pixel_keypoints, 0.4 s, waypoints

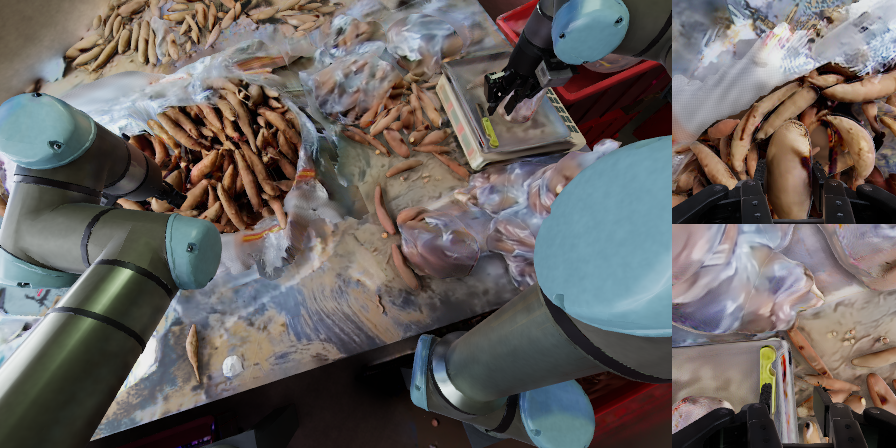R 367 -259 696, 1 40 92, -99 11 -4, 36. L -332 -64 615, -13 9 99, -86 -51 -6, 38. Camera 1536, -1 -39 -92

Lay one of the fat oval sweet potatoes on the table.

R693257500676325500650329500 L345534451364548459375551454
